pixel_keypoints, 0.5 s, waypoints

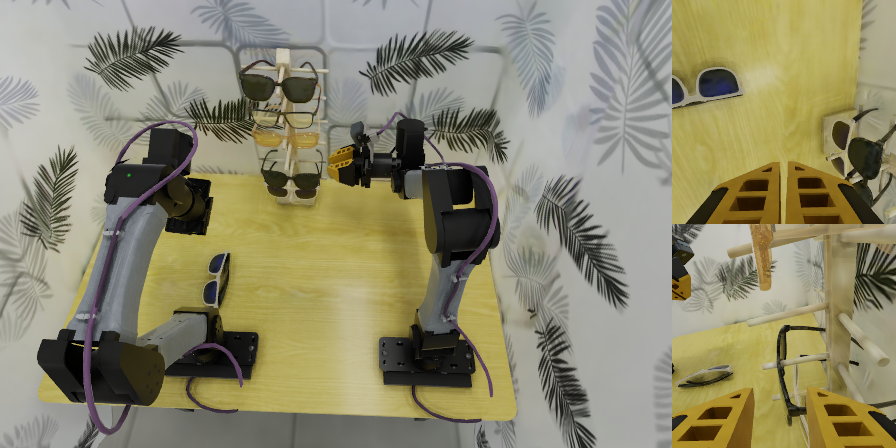R -7 -135 879, -99 -4 11, 10 -74 67, 25. L -265 -21 776, -2 14 99, 13 -98 14, 0. Camera 871, 0 -52 -86

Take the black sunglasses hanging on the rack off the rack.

R547431545496441542498418544 L346467500369477500367492500
